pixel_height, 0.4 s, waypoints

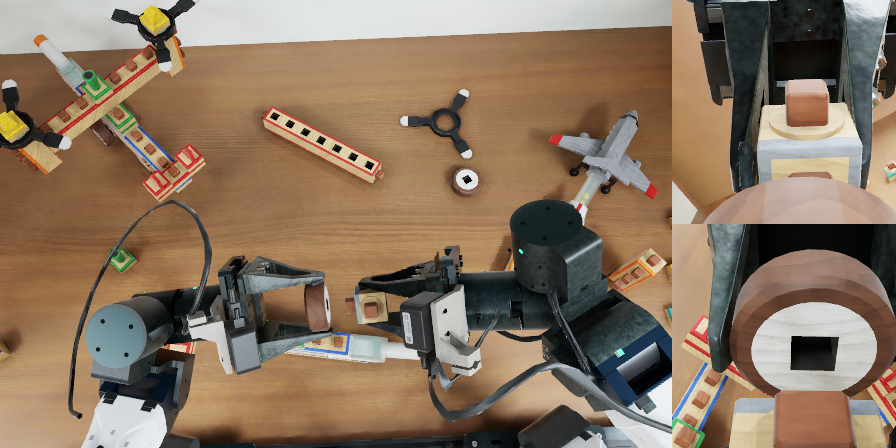R 36 565 133, -95 32 4, -13 -51 85, 31. L -25 569 132, 99 -11 8, 13 53 -84, 51. Camera 893, -1 93 36, 100 1 0

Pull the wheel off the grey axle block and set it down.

R375302331501500500469 L300299315496497500460
